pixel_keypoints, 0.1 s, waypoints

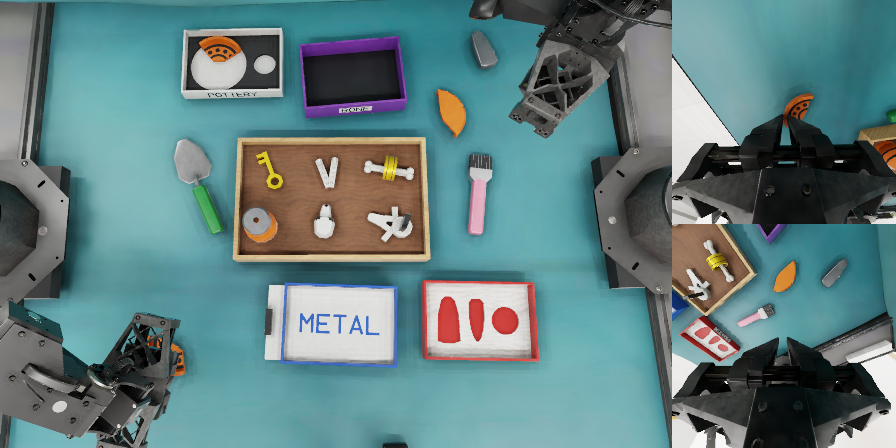R 240 -149 560, 0 20 98, 56 -81 17, 12. L -223 194 614, -1 20 98, 20 -96 19, 4. Camera 673, 0 -20 -98

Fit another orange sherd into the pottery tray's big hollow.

R754226500695327501706300499 L288719475330692479328717480
